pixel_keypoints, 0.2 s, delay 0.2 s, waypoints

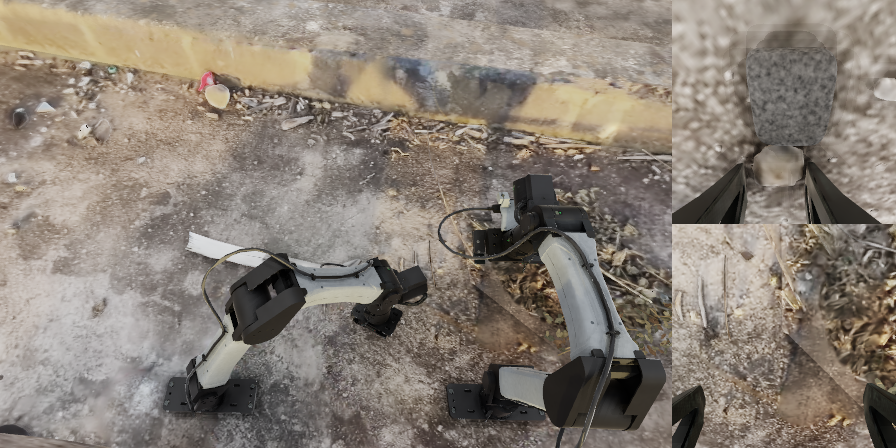R 350 63 839, 3 26 97, 100 0 -3, 97. L 93 250 950, 2 58 82, 85 42 -32, 38. Camera 941, -3 -56 -83

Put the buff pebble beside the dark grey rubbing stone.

R685525501633543501691543500 L533596440543641444518620448
